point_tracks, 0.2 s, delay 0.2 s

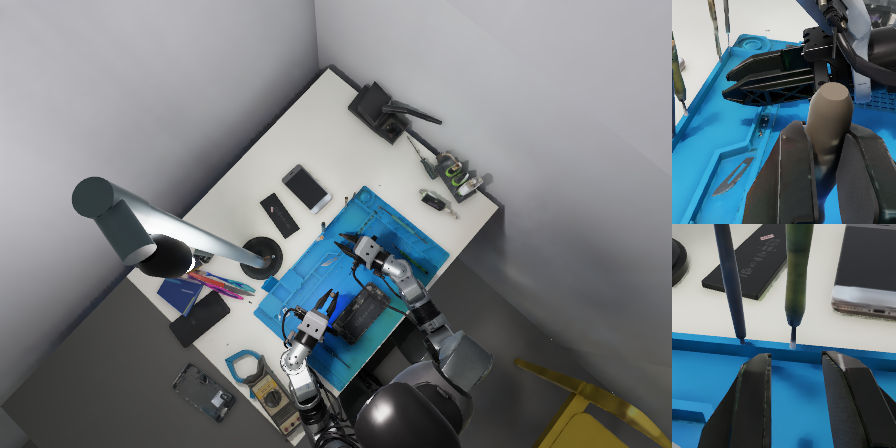R 12 41 1037, -83 -44 34, 52 -83 20, 17. L -6 163 934, 50 -78 37, 86 50 -11, 10. Camera 1079, 0 -19 -98
0: (381.4, 261.9, 0.996)
1: (336.9, 246.1, 1.033)
2: (344.4, 233.9, 1.041)
10: (305.8, 340.6, 0.890)
11: (338.8, 297.8, 0.932)
12: (327.8, 291.2, 0.936)

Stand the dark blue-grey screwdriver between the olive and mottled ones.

0: (370.0, 265.9, 0.997)
1: (325.5, 250.4, 1.033)
2: (333.3, 237.7, 1.040)
10: (305.8, 340.6, 0.889)
11: (337.0, 296.7, 0.933)
12: (329.6, 292.2, 0.935)
